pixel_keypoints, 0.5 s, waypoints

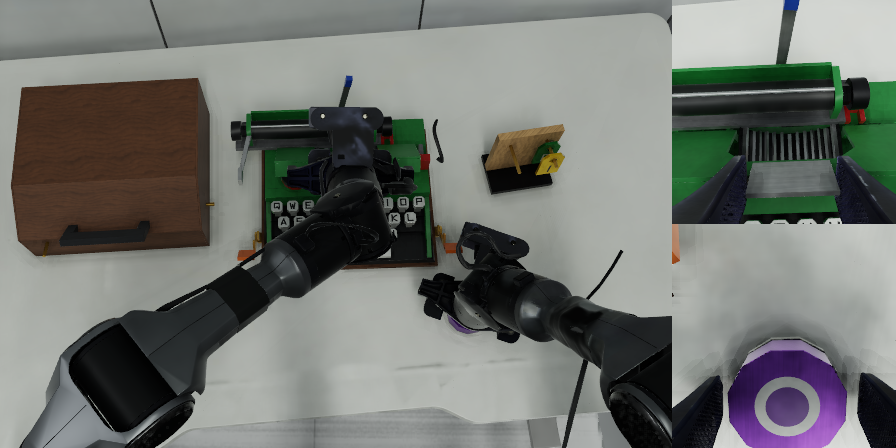R 175 114 952, 7 23 97, 94 32 -14, 70. L 15 -81 902, -2 -36 93, 100 0 2, 44. Camera 946, 0 -37 -93

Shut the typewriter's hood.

R645613500599613500668649500 L516475525535448527488449528
